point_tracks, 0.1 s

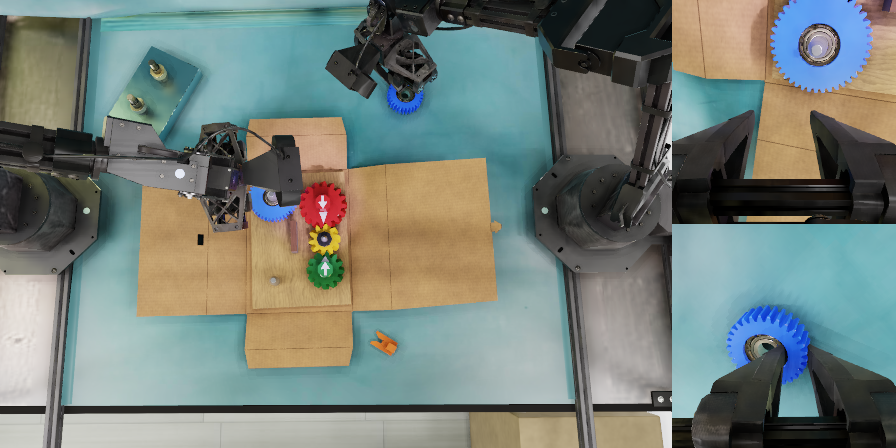R 109 -253 857, 16 33 93, -66 -66 35, 14. L -156 -70 760, 5 -5 100, 10 99 5, 41. Camera 823, 0 -18 -98
0: (393.6, 36.2, 0.745)
1: (403.5, 88.2, 0.851)
2: (389.9, 77.5, 0.863)
10: (215.1, 176.7, 0.641)
11: (240.2, 199.3, 0.762)
12: (236.1, 160.7, 0.759)

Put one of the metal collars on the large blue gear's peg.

0: (393.6, 36.2, 0.746)
1: (400.7, 86.0, 0.854)
2: (392.8, 79.7, 0.861)
10: (197.7, 155.5, 0.638)
11: (229.6, 181.4, 0.758)
12: (221.4, 142.8, 0.756)
